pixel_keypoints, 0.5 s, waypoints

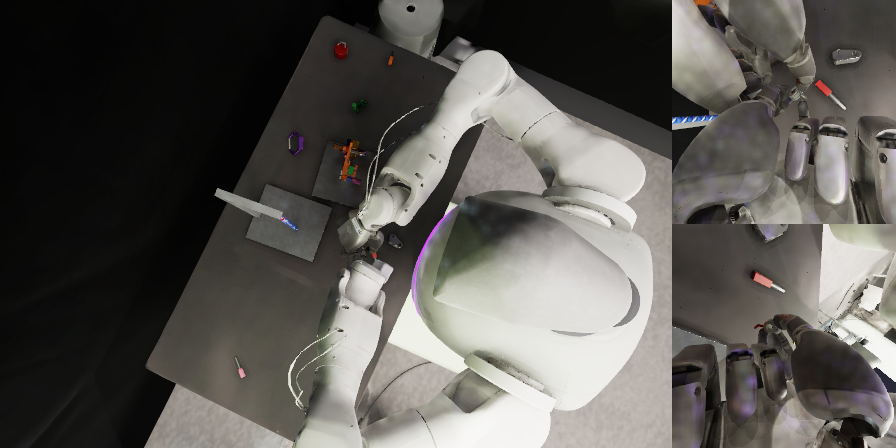R 69 71 988, 22 36 91, 97 3 -24, 17, tips -49 -74 197, -47 -98 196, -29 -70 100, -9 -76 95, 8 -85 85. L 65 81 983, 27 -67 69, 11 74 67, 22, tips -45 81 193, -42 110 192, -23 78 97, -4 79 90, 17 85 83. Camera 1089, 0 -9 -100

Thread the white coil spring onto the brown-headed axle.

R518518500522539498529540502 L512622468524575474523556468t500501500i500500500m500500500
